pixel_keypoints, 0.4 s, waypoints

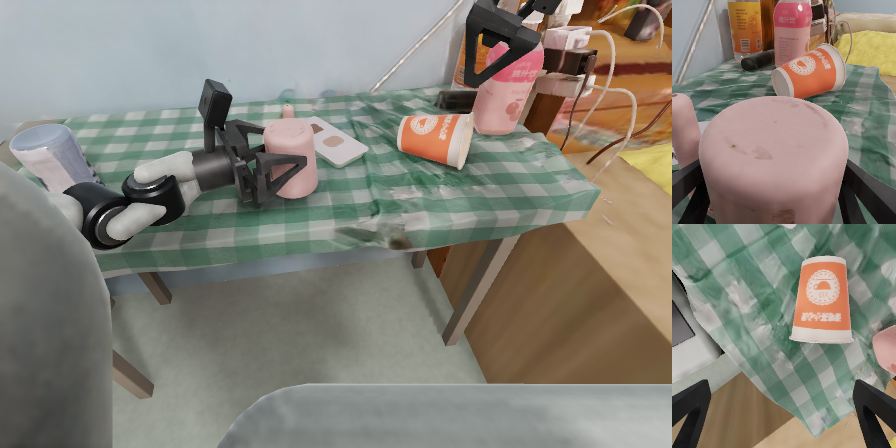R 170 -194 383, -13 49 86, 44 -75 50, 89. L -70 -110 490, 87 -31 37, 48 63 -61, 72. Base. Camera 345, 0 -69 -72

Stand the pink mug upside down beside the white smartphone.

R720099499636287500656217500 L371420499469419488439364510
